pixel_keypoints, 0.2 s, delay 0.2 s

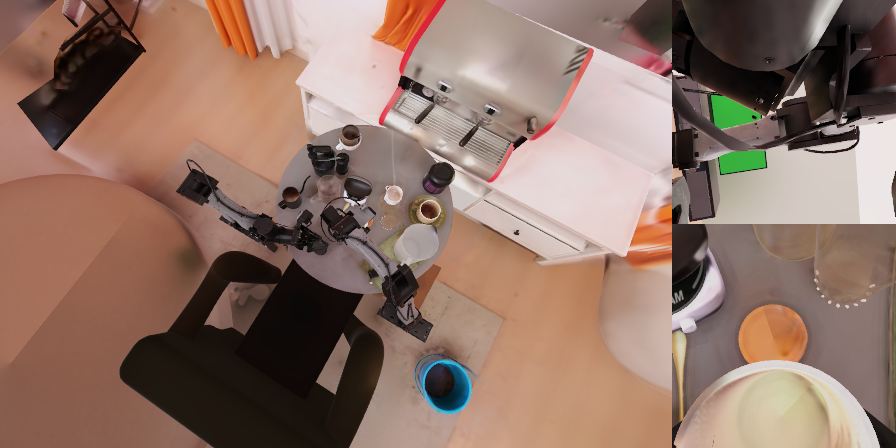R 93 -2 1168, 38 -18 91, 71 69 -16, 61. L -50 60 1002, 97 12 -22, -18 -29 -94, 98. Camera 1263, 0 -25 -97

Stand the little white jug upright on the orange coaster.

R518500539522483534534500535 L453519500481519495489532504
